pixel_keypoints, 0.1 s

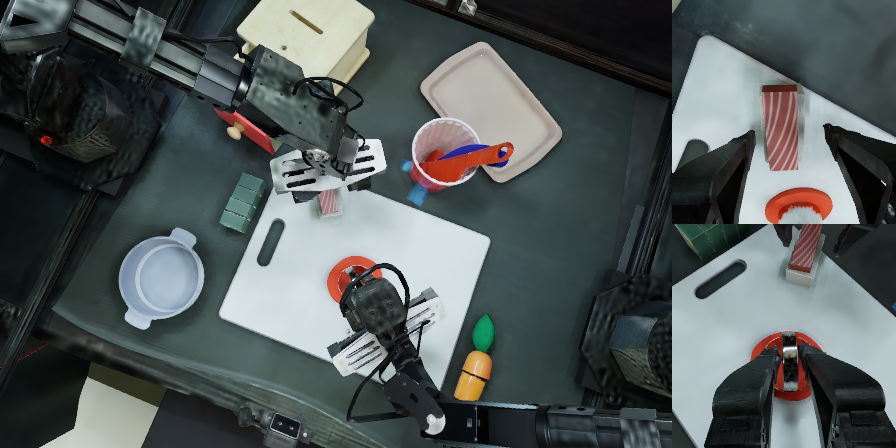R 31 85 607, -36 -56 74, 87 -48 7, 12. L -10 -54 666, 1 15 99, 98 -20 2, 53. Camera 697, 1 -15 -99

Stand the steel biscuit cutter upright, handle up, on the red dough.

R561688497514594498526584497 L489419527514442524466456521
